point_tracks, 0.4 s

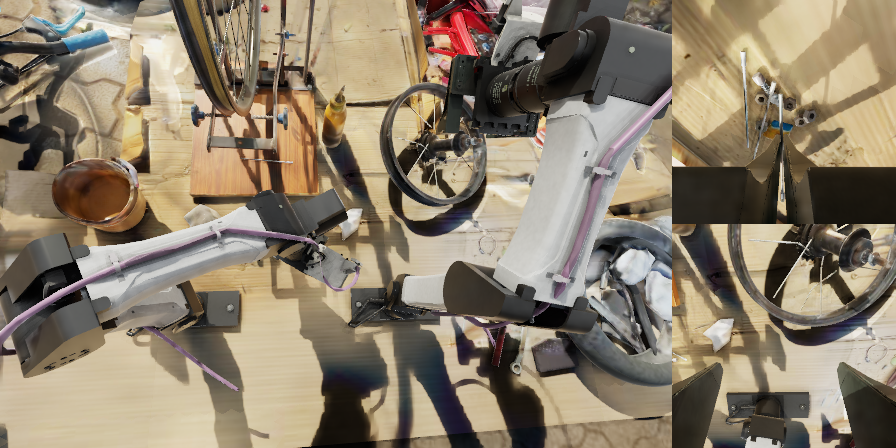R 215 -159 514, -12 -23 97, 99 3 13, 87. L -98 51 669, 8 31 95, -49 84 -23, 2. Camera 712, 12 -26 -96
0: (515.9, 121.1, 0.398)
1: (435.6, 125.4, 0.507)
2: (496.5, 129.6, 0.521)
10: (276.0, 232.0, 0.555)
11: (287.8, 252.3, 0.667)
12: (293.1, 243.5, 0.672)

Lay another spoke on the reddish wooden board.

0: (515.9, 121.1, 0.398)
1: (435.6, 125.3, 0.507)
2: (496.5, 129.5, 0.521)
10: (259.4, 231.6, 0.561)
11: (283.4, 249.9, 0.672)
12: (282.2, 241.1, 0.678)
